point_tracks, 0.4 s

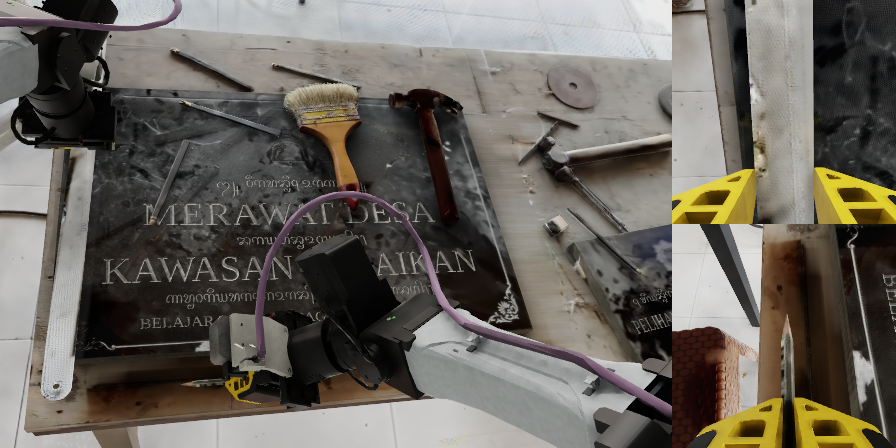R -109 169 667, -84 36 41, -14 -87 48, 5. L -320 -105 765, -20 24 95, 98 -1 21, 29. Camera 719, 22 -50 -84
0: (327.5, 347.9, 0.618)
1: (237.3, 389.8, 0.661)
2: (235.9, 366.9, 0.673)
10: (60.5, 99.3, 0.651)
11: (102.8, 140.7, 0.770)
12: (61.1, 139.9, 0.759)

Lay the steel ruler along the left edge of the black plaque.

0: (327.6, 348.0, 0.618)
1: (237.3, 387.3, 0.662)
2: (236.2, 369.4, 0.672)
10: (56.4, 97.3, 0.651)
11: (83.1, 137.2, 0.767)
12: (66.0, 136.8, 0.762)
